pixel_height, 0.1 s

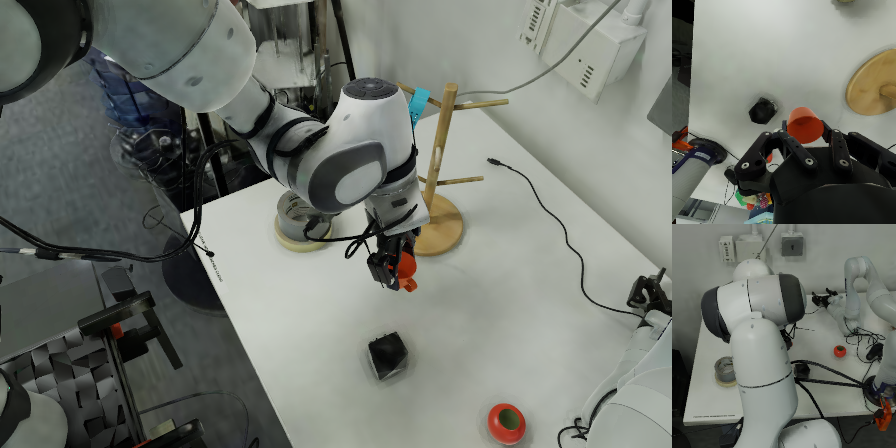R 107 741 488, 19 97 -14, 50 3 87, 58. Camera 865, 0 78 62, 100 0 0

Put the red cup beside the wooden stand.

R383255134495492499460
